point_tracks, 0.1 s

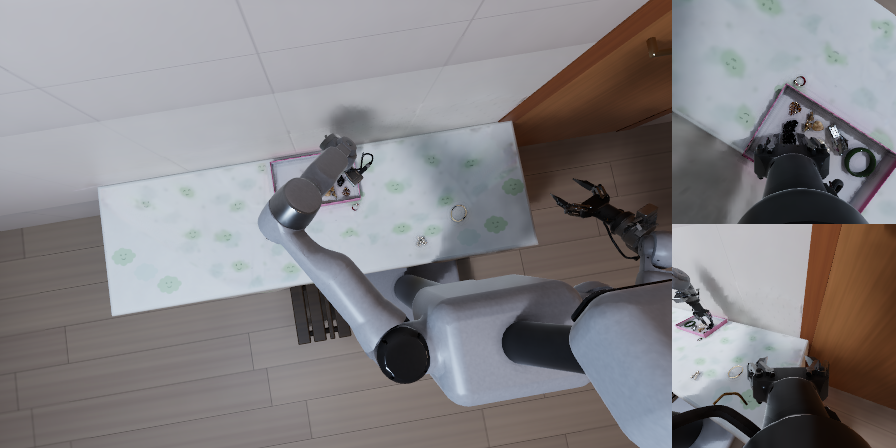R 710 -113 1067, -45 -60 66, 84 -54 8, 88. L 9 -179 1281, -1 8 100, -74 67 -6, 38. Camera 1284, 0 -8 -100
0: (600.6, 209.6, 0.988)
1: (550.0, 196.8, 1.063)
2: (577.2, 178.4, 1.072)
10: (338.9, 168.5, 1.161)
11: (332.7, 181.4, 1.279)
12: (344.2, 171.0, 1.282)

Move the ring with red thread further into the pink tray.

10: (338.9, 167.5, 1.146)
11: (332.0, 181.2, 1.264)
12: (344.7, 169.8, 1.267)
